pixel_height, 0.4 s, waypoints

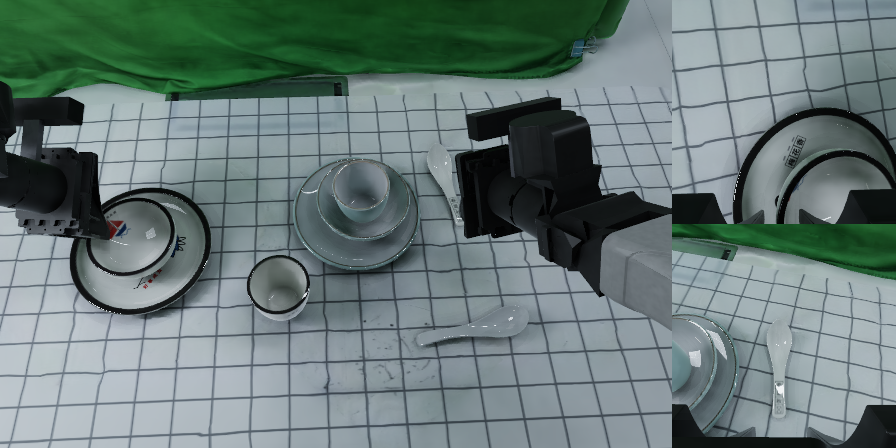R 188 599 326, -16 71 68, 97 -1 25, 45. L -318 621 301, 20 92 35, 98 -17 -11, 30. Camera 676, 0 89 45, 100 0 0

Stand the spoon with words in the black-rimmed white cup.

R463214016500500500501 L086231071500500501501
